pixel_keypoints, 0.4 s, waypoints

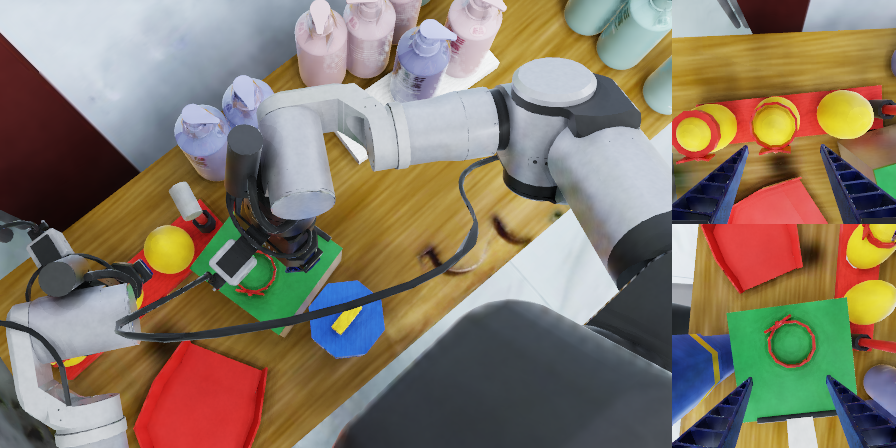R -95 37 967, -22 44 87, -75 -64 14, 75. L -321 96 987, -21 -7 98, 79 -61 12, 74. Camera 1135, 0 -20 -98

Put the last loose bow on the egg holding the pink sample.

R510427495510528495464447498 L294604484348565483279586492
